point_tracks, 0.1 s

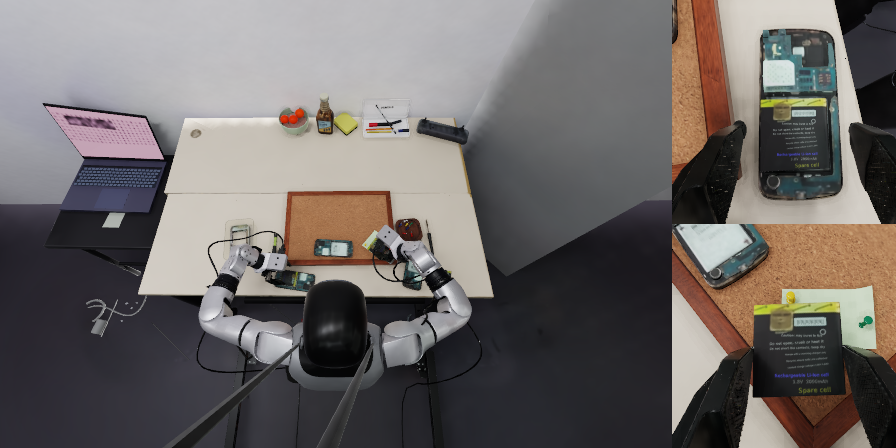R 149 81 999, -50 -1 87, 62 -70 35, 51. L -166 165 980, 63 45 64, -17 88 -45, 60. Camera 1002, -1 -44 -90
0: (405.3, 251.4, 0.895)
1: (374.1, 256.0, 0.986)
2: (386.2, 240.6, 1.011)
10: (256.7, 260.5, 0.903)
11: (282.8, 285.7, 0.962)
12: (288.6, 262.6, 0.997)

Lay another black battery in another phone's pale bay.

0: (396.0, 248.0, 0.903)
1: (368.5, 251.5, 0.998)
2: (372.7, 244.2, 1.009)
10: (256.7, 260.5, 0.903)
11: (282.8, 285.6, 0.962)
12: (288.6, 262.7, 0.997)
